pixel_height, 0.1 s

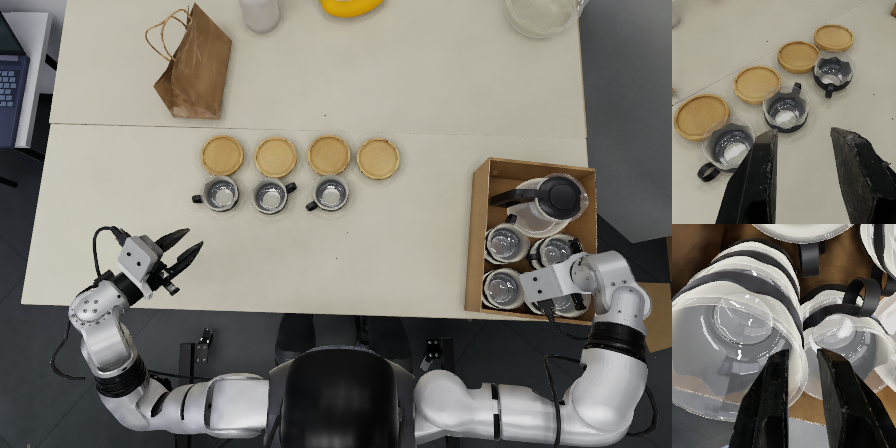R 389 769 45, 13 99 3, -28 0 96, 12. L -247 683 97, 60 43 67, 75 -1 -66, 26. Camera 896, -1 98 18, 100 1 0

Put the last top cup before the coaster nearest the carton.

R561276128500500499488 L190240213500500500501
